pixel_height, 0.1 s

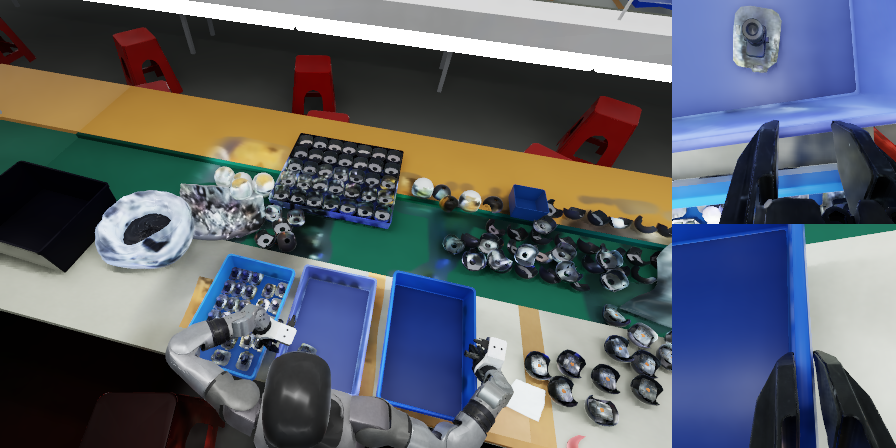R 429 984 334, 6 60 80, 96 18 -21, 11. L -134 1028 347, 33 93 -16, -37 -3 -93, 30. Camera 1120, 3 79 62, 100 -3 0

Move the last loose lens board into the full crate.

R474347136500500500489 L286344094505501505501
